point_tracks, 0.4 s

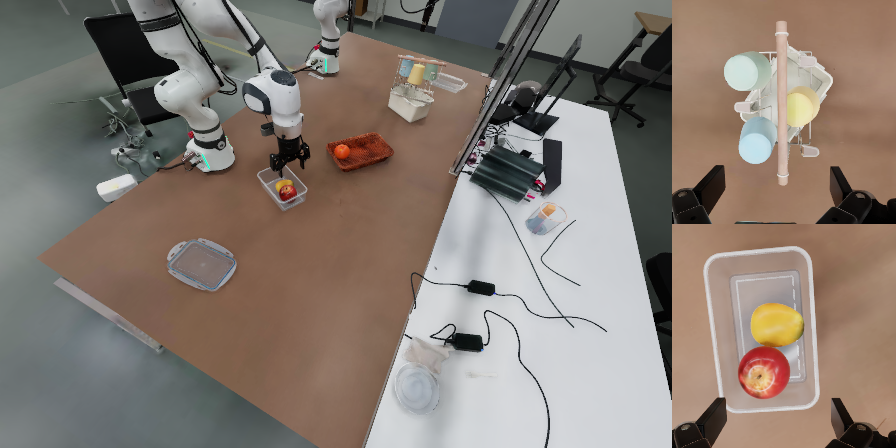R -168 -197 1015, -7 59 81, 82 -42 38, 88. L 418 -932 1271, -7 58 81, -34 75 -57, 88. Camera 868, 7 -59 -81
0: (289.5, 146.2, 0.918)
1: (278.9, 177.2, 0.995)
2: (304.1, 167.3, 1.035)
10: (433.0, -3.9, 1.174)
11: (421.9, 32.1, 1.240)
12: (425.4, 24.5, 1.302)

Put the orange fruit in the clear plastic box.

0: (311.2, 141.4, 0.952)
1: (298.0, 169.5, 1.035)
2: (324.2, 164.1, 1.063)
10: (433.0, -3.8, 1.174)
11: (421.9, 32.1, 1.240)
12: (425.5, 24.5, 1.302)
